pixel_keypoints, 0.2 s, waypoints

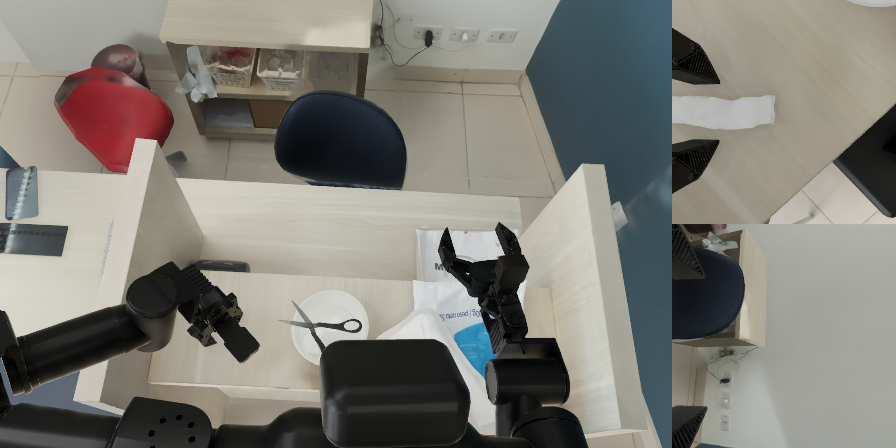R 273 -2 1136, -13 -78 62, 99 -9 9, 103. L -239 221 1171, -2 41 91, -73 62 -30, 52. Camera 1432, 2 -41 -91

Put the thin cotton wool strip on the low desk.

L377635504376672504400641503
